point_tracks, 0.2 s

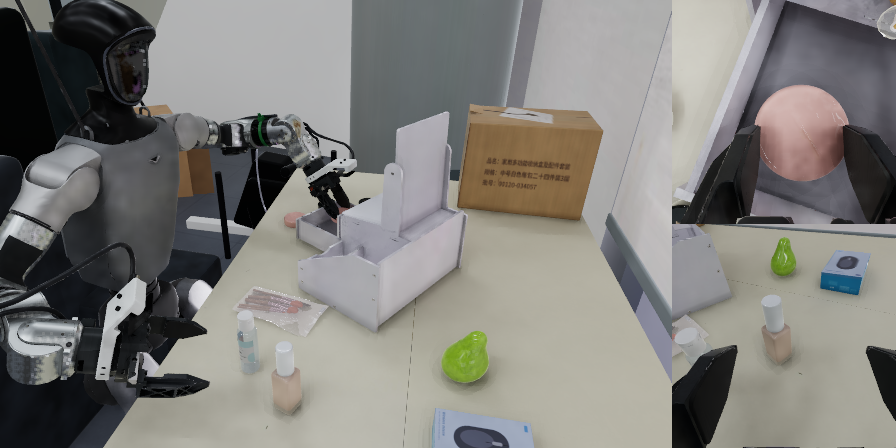R -163 158 593, 91 15 38, 25 53 -81, 80. L 14 -26 1115, 53 84 14, -42 40 -81, 46. Camera 566, 0 -88 -48
0: (88.5, 350.2, 0.548)
1: (198.2, 326.9, 0.634)
2: (200.2, 389.3, 0.553)
10: (313.6, 166.8, 1.098)
11: (336.0, 218.2, 1.088)
12: (348.2, 206.9, 1.141)

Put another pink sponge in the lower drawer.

10: (315.0, 175.6, 1.108)
11: (338.3, 225.6, 1.104)
12: (348.4, 215.5, 1.149)
